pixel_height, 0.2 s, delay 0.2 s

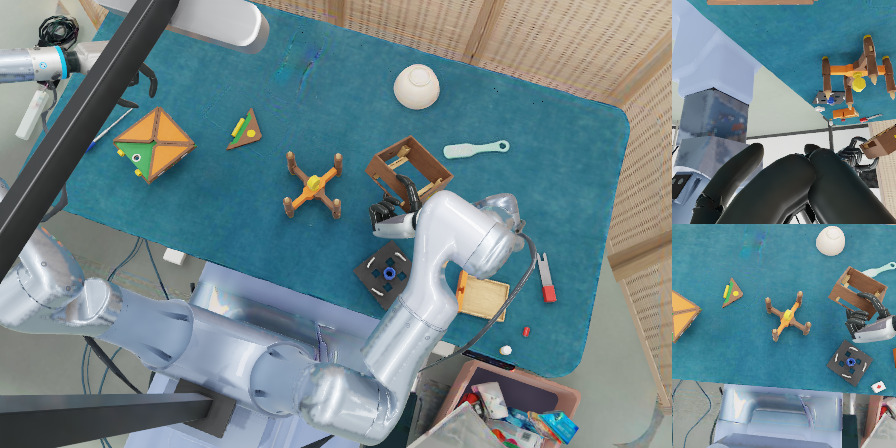R 116 1006 392, 7 38 92, -36 87 -33, 51, tips -24 84 126, -42 125 148, -39 76 93, -50 75 74, -64 75 60. L -380 945 552, 51 64 -57, 74 1 67, 29, tips 11 94 121, 34 115 149, 30 72 85, 43 78 70, 57 75 56. Camera 1224, 0 95 30, 100 0 0

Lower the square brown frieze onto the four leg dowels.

R369190213514471489452t500500500i500499500 L143100279500500500505t500500500i500499500r500500500
